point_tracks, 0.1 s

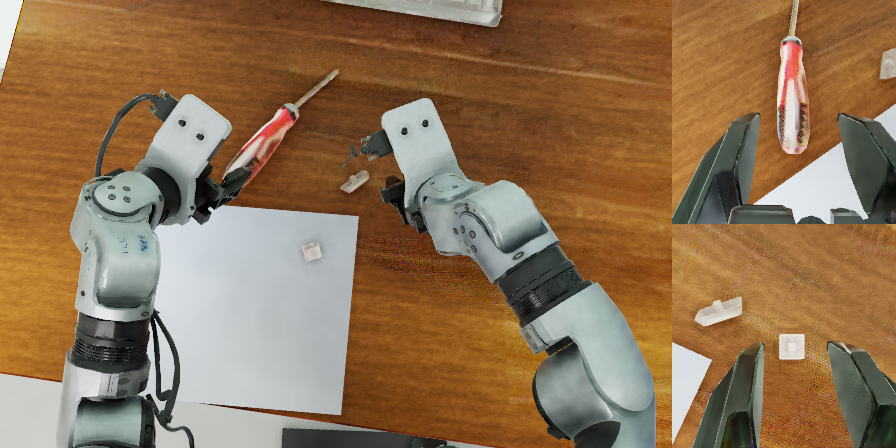R 78 -46 836, -16 -25 96, 94 -33 7, 33. L -109 -65 807, 46 -36 82, 77 61 -17, 45. Camera 855, 0 -23 -97
0: (444.9, 205.4, 0.721)
1: (387.5, 187.7, 0.834)
2: (435.7, 170.9, 0.838)
10: (148.2, 198.8, 0.709)
11: (250.7, 178.6, 0.801)
12: (201.8, 139.6, 0.812)

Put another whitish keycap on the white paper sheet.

0: (444.6, 207.9, 0.732)
1: (385.8, 190.6, 0.844)
2: (436.4, 172.8, 0.849)
10: (148.3, 198.7, 0.709)
11: (251.0, 178.9, 0.801)
12: (201.7, 139.5, 0.812)
